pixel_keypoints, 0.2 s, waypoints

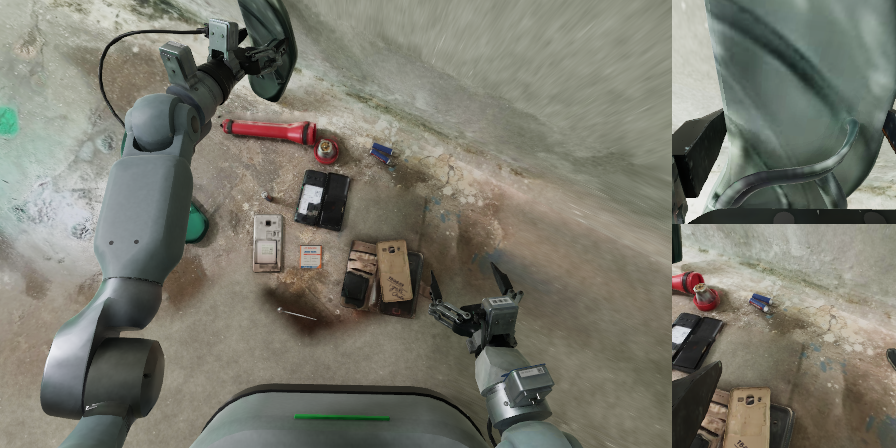R 212 72 664, -11 -74 67, 99 -13 1, 101. L -127 -365 748, 46 -73 50, 89 35 -31, 89. Camera 908, -2 -11 -99

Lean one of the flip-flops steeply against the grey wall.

L398265510456225515414210508
